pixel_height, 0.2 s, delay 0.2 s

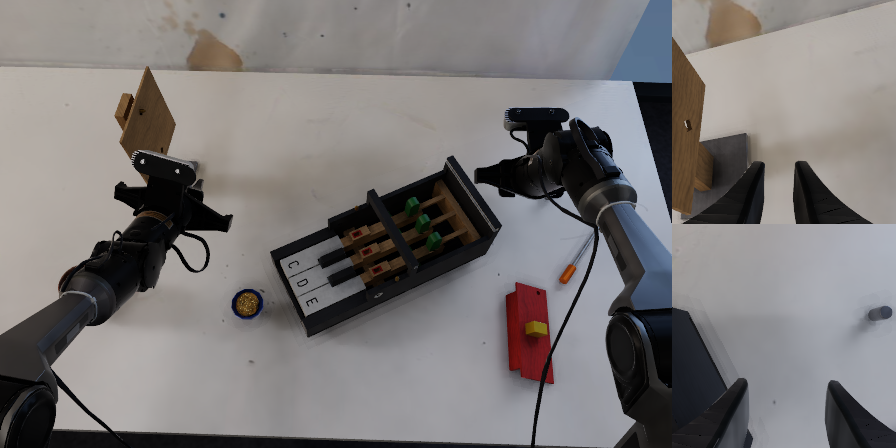R 284 734 451, 3 92 38, 100 -2 -4, 41. L -222 716 437, 10 56 82, 95 18 -24, 16. Camera 875, 0 89 46, 100 0 0

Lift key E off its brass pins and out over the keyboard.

R539178113506514500494 L211194140481510503499
